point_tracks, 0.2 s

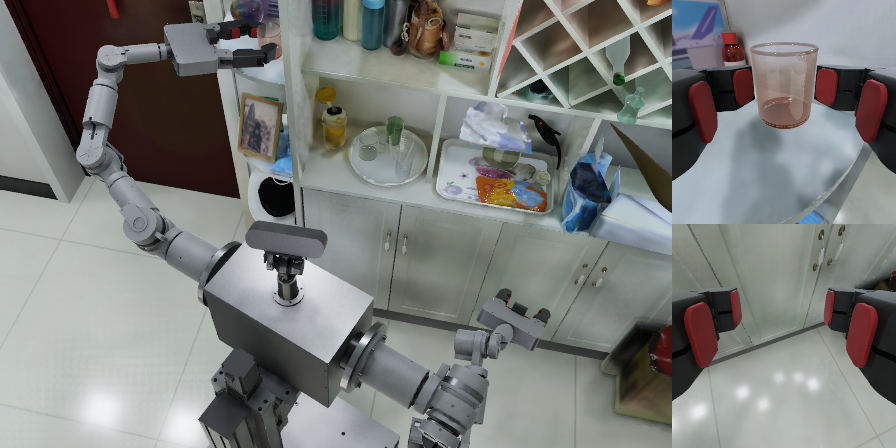R 593 257 2085, 43 -12 89, 83 45 -33, 106. L -198 -536 1934, 91 -19 36, 36 78 -51, 53. Base. Head 22 28. Camera 1315, 0 -59 -81
0: (517.2, 314.7, 1.978)
1: (506.0, 295.6, 2.106)
2: (542.8, 315.4, 2.064)
10: (228.4, 44.8, 1.891)
11: (272.2, 48.9, 1.915)
12: (264.5, 32.9, 1.952)
base: (0.000, 0.000, 0.000)
head: (0.383, 0.489)

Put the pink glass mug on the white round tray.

0: (517.3, 314.8, 1.978)
1: (506.0, 295.6, 2.106)
2: (542.9, 315.4, 2.064)
10: (228.2, 44.0, 1.889)
11: (271.5, 46.9, 1.915)
12: (264.8, 33.2, 1.947)
base: (0.000, 0.000, 0.001)
head: (0.382, 0.488)
